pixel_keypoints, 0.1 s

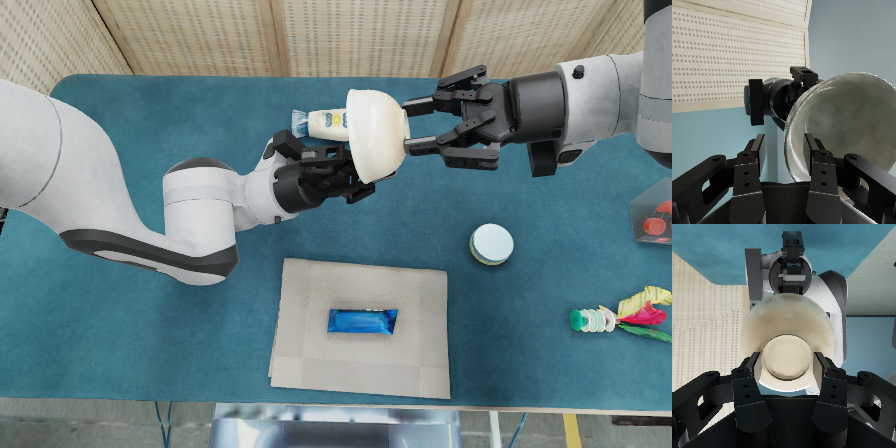R 98 -118 523, -96 9 28, -4 91 -42, 46. L 57 -82 589, 85 -19 -49, -52 -38 -76, 35. Camera 775, 0 -42 -91

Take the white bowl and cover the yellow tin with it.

R705320471595341476597368508 L455445516509392501537433531
